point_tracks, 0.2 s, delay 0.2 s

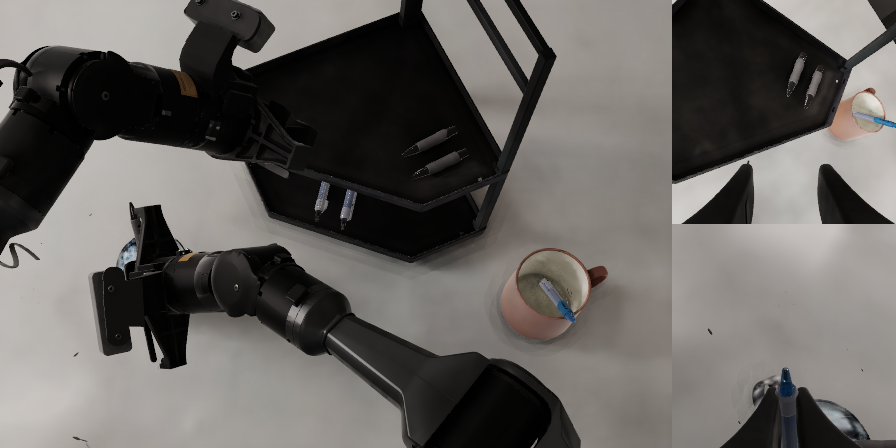R -226 69 922, -70 9 71, -16 -99 -3, 10. L -42 -83 763, 62 4 79, 70 43 -57, 36. Camera 980, 0 -38 -92
0: (188.3, 284.4, 0.837)
1: (125.7, 303.0, 0.922)
2: (121.1, 275.1, 0.922)
10: (185.9, 109.7, 0.668)
11: (310.1, 141.6, 0.747)
12: (267.4, 118.1, 0.779)

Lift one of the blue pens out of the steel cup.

0: (161.0, 286.1, 0.791)
1: (97.0, 300.7, 0.876)
2: (93.8, 281.3, 0.876)
10: (185.8, 110.0, 0.668)
11: (310.1, 142.0, 0.747)
12: (267.2, 118.4, 0.779)
